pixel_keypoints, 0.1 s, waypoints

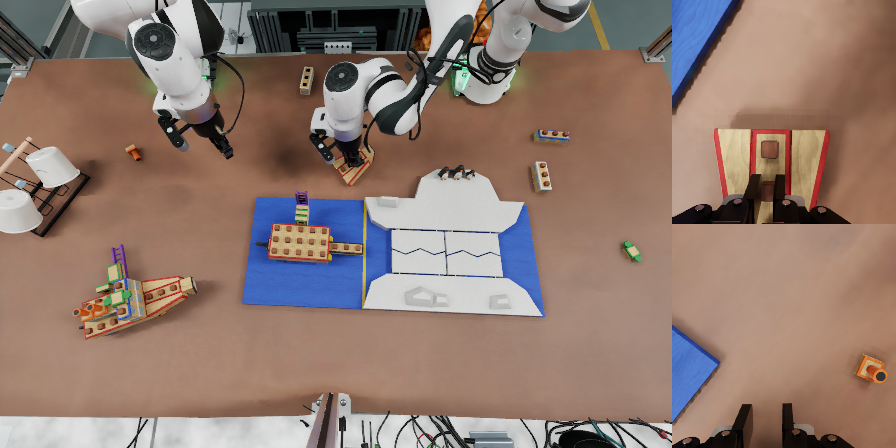R -301 -199 884, 2 33 94, -61 -74 27, 25. L 41 -191 992, 7 31 95, -55 -78 30, 13. Camera 936, -2 -33 -94

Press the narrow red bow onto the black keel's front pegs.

R374352499396403498385382500 L512374497511404496515410499
